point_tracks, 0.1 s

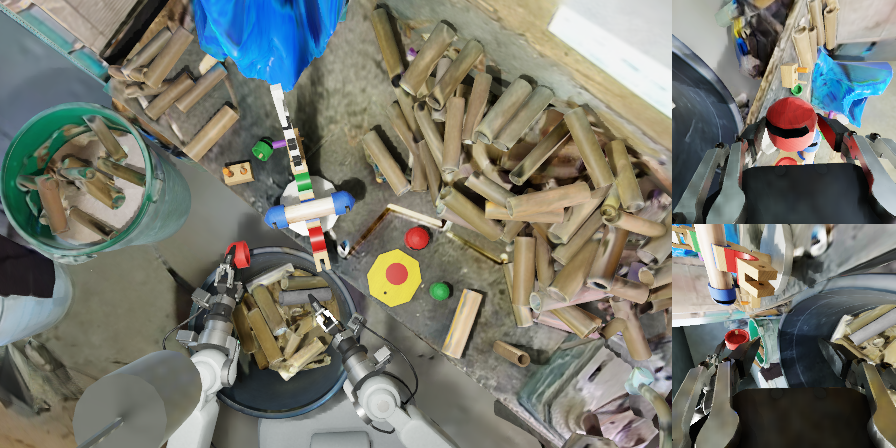R -53 204 1209, -53 -61 58, 34 48 81, 82. L -249 80 1172, 13 -82 56, -10 -58 -81, 67. Camera 1321, 0 -8 -100
0: (340.5, 336.3, 1.140)
1: (308.3, 294.9, 1.168)
2: (322.8, 308.1, 1.251)
10: (225.4, 298.3, 1.105)
11: (233.3, 246.3, 1.137)
12: (242.7, 264.1, 1.208)

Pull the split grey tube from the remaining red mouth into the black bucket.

0: (339.9, 336.4, 1.138)
1: (307.6, 294.9, 1.167)
2: (322.2, 308.1, 1.250)
10: (225.4, 298.3, 1.105)
11: (235.6, 250.7, 1.154)
12: (240.6, 260.1, 1.191)
